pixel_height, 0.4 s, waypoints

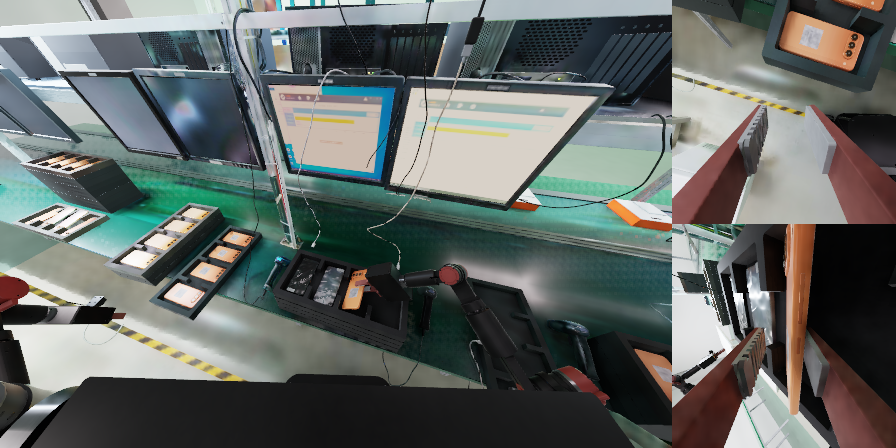R 88 628 346, -71 65 25, 61 76 -22, 29. L -736 640 249, 0 94 35, 100 0 0, 30. Base. Head 0 41. Camera 789, 0 68 73, 100 1 0

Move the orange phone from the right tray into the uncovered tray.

R364289146496500489507 L114316149500500500501 B500500500
